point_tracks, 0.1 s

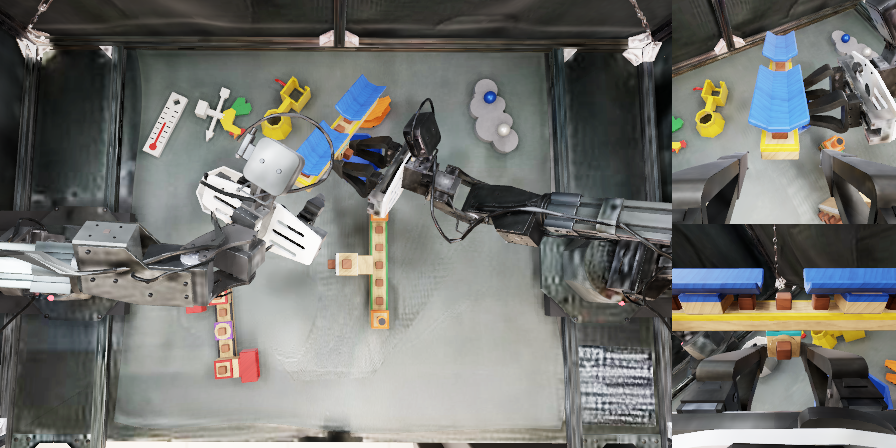R 9 -106 711, -88 -37 28, 47 -69 55, 31. L -51 -48 610, 38 -46 80, 86 49 -12, 55. Camera 864, 1 -10 -100
0: (413.7, 182.5, 0.677)
1: (334.4, 165.9, 0.697)
2: (349.4, 146.2, 0.725)
10: (250.0, 231.2, 0.514)
11: (321.7, 202.2, 0.605)
12: (274.1, 175.0, 0.615)

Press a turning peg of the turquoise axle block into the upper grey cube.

0: (413.6, 182.6, 0.677)
1: (336.4, 163.4, 0.700)
2: (347.5, 148.6, 0.721)
10: (259.0, 216.5, 0.531)
11: (326.9, 190.7, 0.623)
12: (279.9, 164.0, 0.631)
